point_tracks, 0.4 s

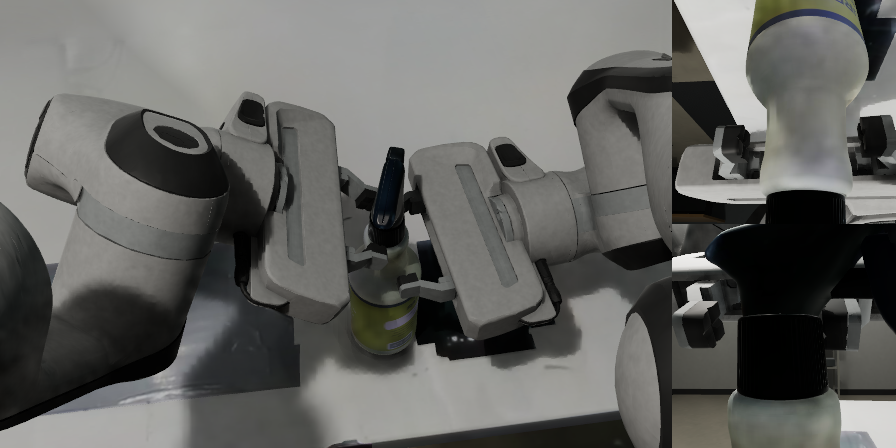R 58 25 835, -97 20 -11, -23 -79 57, 63. L 30 2 782, 88 23 42, -7 -81 59, 49. Camera 856, -4 -57 -82
0: (521.2, 224.9, 0.848)
1: (410.9, 288.2, 0.811)
2: (386.8, 215.5, 0.858)
10: (242.9, 192.6, 0.732)
11: (366.5, 195.3, 0.803)
12: (373.7, 259.2, 0.762)

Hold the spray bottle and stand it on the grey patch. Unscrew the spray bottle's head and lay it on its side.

0: (517.3, 228.5, 0.843)
1: (403.8, 291.1, 0.808)
2: (382.1, 215.2, 0.857)
10: (251.2, 190.9, 0.744)
11: (372.9, 192.4, 0.814)
12: (379.8, 256.1, 0.774)
